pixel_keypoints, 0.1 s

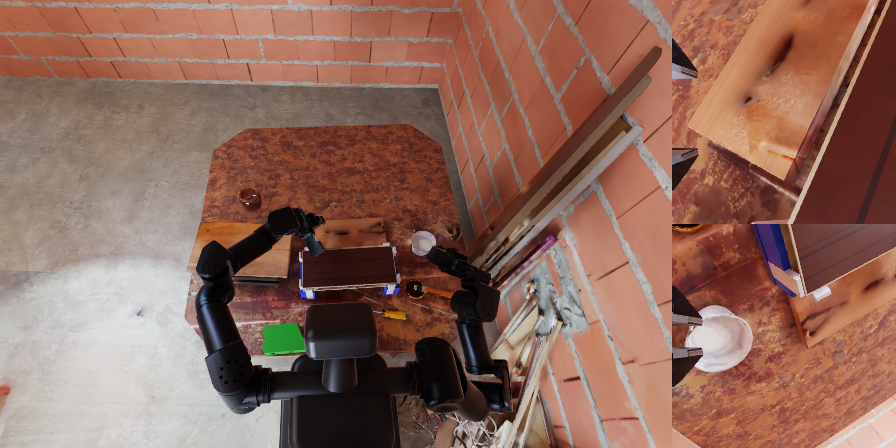R 358 103 1268, -27 -24 93, 44 -89 -10, 17. L -81 5 1426, 26 5 97, -84 51 20, 53. Camera 1328, -1 -50 -87

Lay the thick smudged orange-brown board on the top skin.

R620561500597552500604534499 L470500503471510504488494502
